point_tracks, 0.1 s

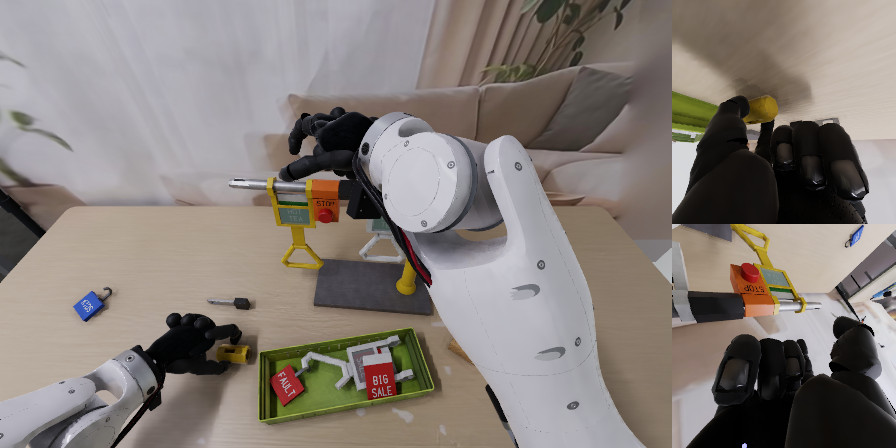R -56 -84 447, -86 30 42, -9 71 -70, 43, tips -22 -122 204, -1 -180 209, -4 -123 119, -5 -129 104, 21 -117 96. L -205 251 601, 65 56 51, 7 -71 70, 27, tips -17 139 203, 4 168 192, -4 127 108, 4 136 94, 15 128 80. Camera 622, -1 -70 -72
0: (372.3, 131.0, 0.397)
1: (301.0, 153.8, 0.469)
2: (293.1, 179.3, 0.425)
3: (-0.022, -0.122, 0.204)
4: (-0.001, -0.180, 0.209)
5: (-0.004, -0.123, 0.119)
6: (-0.005, -0.129, 0.104)
7: (0.021, -0.117, 0.096)
10: (174.2, 328.8, 0.540)
11: (234.4, 341.0, 0.617)
12: (227.0, 365.2, 0.584)
13: (-0.017, 0.139, 0.203)
14: (0.004, 0.168, 0.192)
15: (-0.004, 0.127, 0.108)
16: (0.004, 0.136, 0.094)
17: (0.015, 0.128, 0.080)

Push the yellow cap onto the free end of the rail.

0: (372.4, 131.0, 0.397)
1: (301.4, 153.4, 0.471)
2: (293.0, 180.0, 0.424)
4: (-0.001, -0.179, 0.209)
10: (166.6, 314.5, 0.519)
11: (227.8, 335.6, 0.587)
12: (224.4, 346.0, 0.573)
14: (0.004, 0.169, 0.193)
